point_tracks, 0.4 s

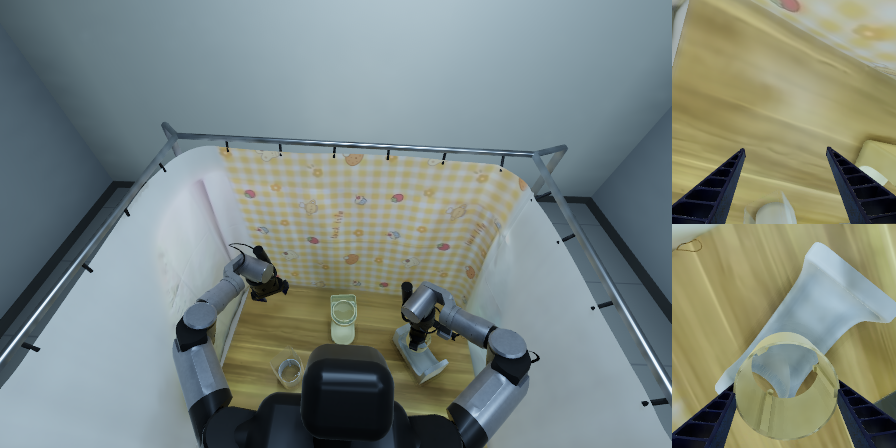R 312 427 1126, 24 68 69, -43 71 -55, 82. L -249 297 1230, 9 51 86, 94 -33 9, 80. Camera 1278, 1 -66 -75
0: (417.6, 323.5, 1.043)
1: (423.1, 325.7, 1.154)
2: (415.4, 350.8, 1.098)
10: (266.8, 286.9, 1.127)
11: (286.9, 292.3, 1.235)
12: (263.6, 300.8, 1.226)

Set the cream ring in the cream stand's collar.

0: (406.7, 311.0, 1.041)
1: (409.9, 312.2, 1.156)
2: (407.4, 333.7, 1.111)
10: (266.7, 286.9, 1.128)
11: (287.0, 292.3, 1.235)
12: (263.5, 300.9, 1.226)
